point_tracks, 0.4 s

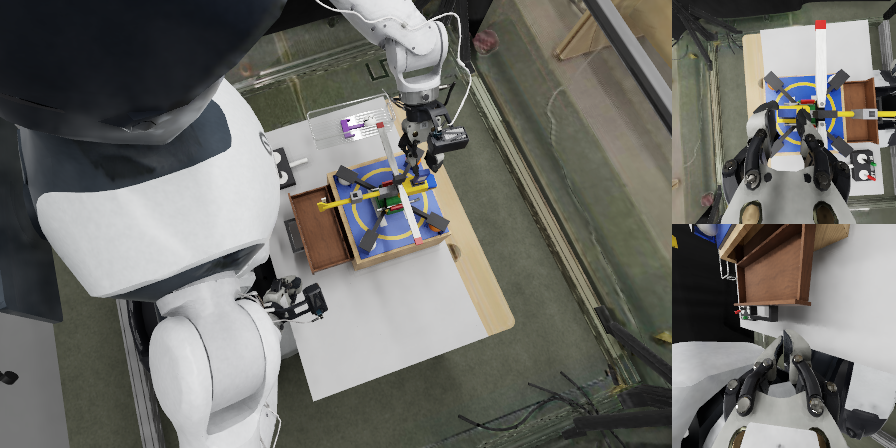R -110 135 940, 27 -55 79, 26 83 49, 0. L 192 -123 821, 18 84 51, -97 24 -5, 24. Camera 1072, 0 -27 -96
0: (272.9, 313.0, 0.845)
1: (290.9, 274.7, 0.935)
2: (293.4, 280.8, 0.945)
10: (420.0, 114.1, 0.760)
11: (413.9, 170.5, 0.820)
12: (433.2, 165.8, 0.822)

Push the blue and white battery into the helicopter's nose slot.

0: (273.6, 313.4, 0.850)
1: (291.0, 275.5, 0.941)
2: (293.2, 281.6, 0.951)
10: (420.1, 114.0, 0.760)
11: (419.3, 169.2, 0.821)
12: (428.0, 167.0, 0.822)
